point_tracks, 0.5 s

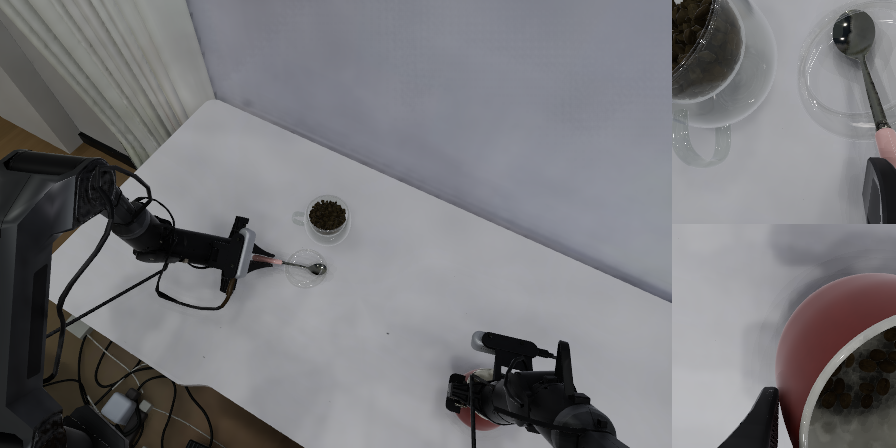R 242 290 696, 3 41 91, 97 21 -12, 91. L -138 72 857, 75 20 63, -20 98 -7, 10. Camera 823, 2 -51 -86
0: (510.9, 400.2, 0.587)
1: (451.1, 394.4, 0.703)
2: (520.5, 412.4, 0.689)
10: (210.4, 250.4, 0.781)
11: (265.1, 267.4, 0.856)
12: (268.3, 252.5, 0.858)

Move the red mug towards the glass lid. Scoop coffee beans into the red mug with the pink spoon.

0: (512.9, 396.7, 0.579)
1: (458.3, 391.5, 0.694)
2: (514.9, 406.1, 0.684)
10: (210.4, 250.4, 0.781)
11: (265.6, 265.0, 0.856)
12: (267.7, 255.1, 0.857)
